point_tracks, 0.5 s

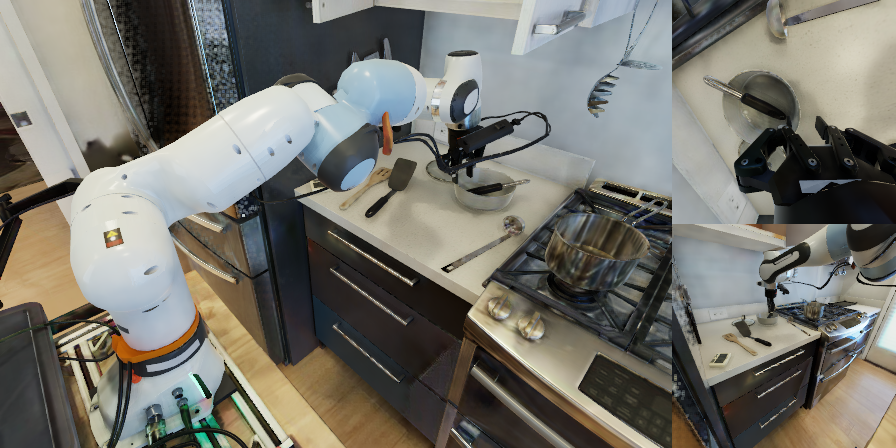R 363 -136 1083, 21 74 64, -90 40 -17, 45. Camera 652, -3 -80 -60
0: (462.5, 139.5, 1.007)
1: (471.9, 172.3, 1.088)
2: (452.8, 180.9, 1.077)

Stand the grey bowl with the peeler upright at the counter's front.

0: (461.8, 155.8, 1.043)
1: (471.0, 185.9, 1.126)
2: (452.7, 194.6, 1.115)
